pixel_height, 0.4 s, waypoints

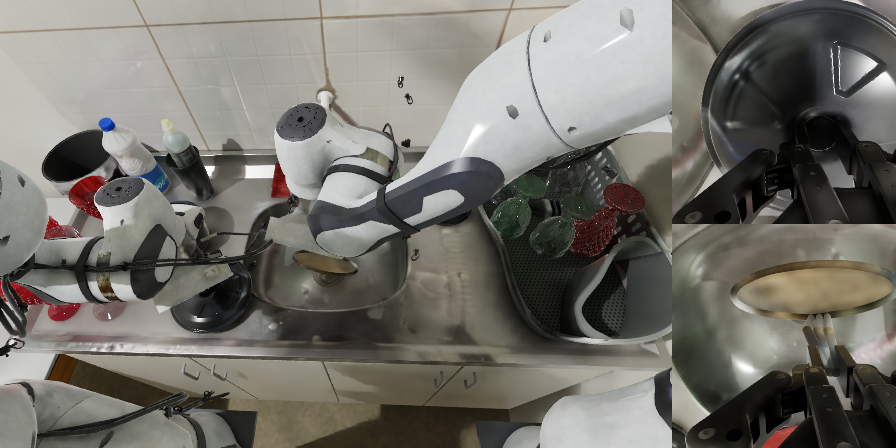R -66 656 407, -1 99 11, -96 -4 26, 16. L -336 731 327, 0 100 0, -85 -1 -53, 26. Camera 914, -5 83 55, 100 7 0

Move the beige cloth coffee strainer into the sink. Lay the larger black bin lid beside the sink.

R321234254499495500484 L208288172500500500479
